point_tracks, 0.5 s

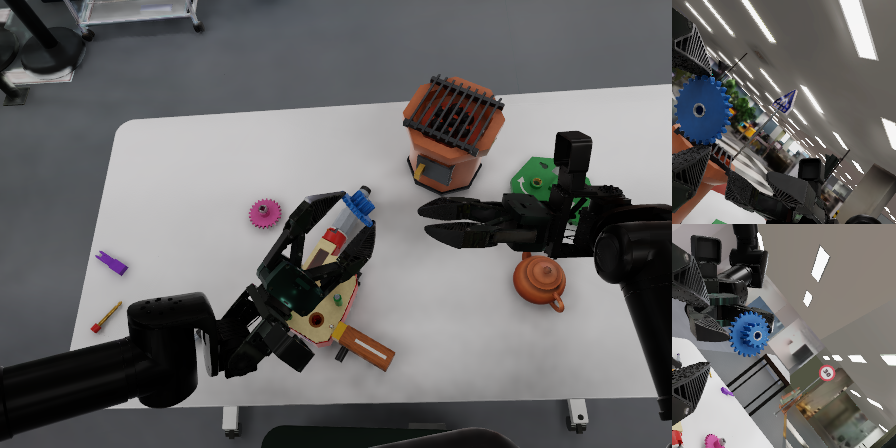R 123 -3 702, -100 0 -4, -3 -43 90, 52. L 31 -24 689, 67 -74 5, 64 61 47, 63. Camera 854, -9 -42 -90
0: (508.9, 221.9, 0.706)
1: (429.4, 233.1, 0.669)
2: (419.6, 211.1, 0.734)
10: (299.7, 272.3, 0.682)
11: (376.5, 225.2, 0.708)
12: (339.1, 187.4, 0.669)

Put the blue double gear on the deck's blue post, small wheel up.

0: (494.7, 209.1, 0.708)
1: (417.6, 217.4, 0.663)
2: (405.8, 198.3, 0.730)
10: (299.5, 272.0, 0.682)
11: (367.6, 216.1, 0.699)
12: (348.8, 196.9, 0.679)
